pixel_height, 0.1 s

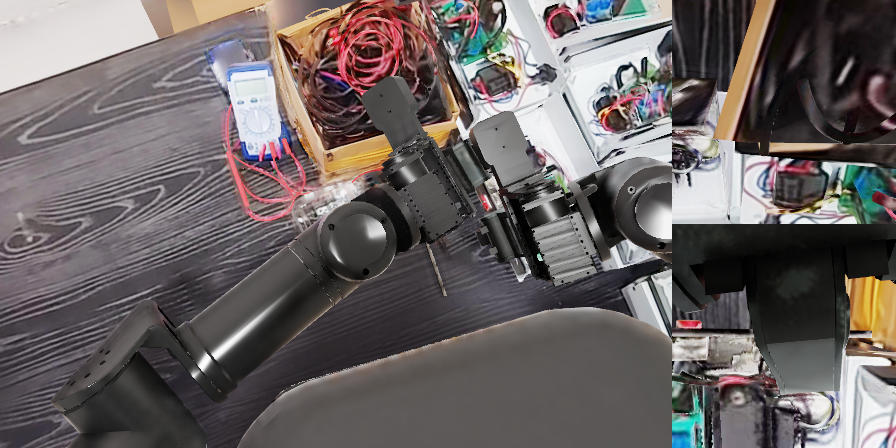R 215 812 200, 1 96 27, 92 -12 37, 5. L 176 806 283, 42 79 45, 75 -58 31, 13. Camera 939, 0 97 24, 100 0 0

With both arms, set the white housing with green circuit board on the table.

R502220133501500500495 L470158139501500500487
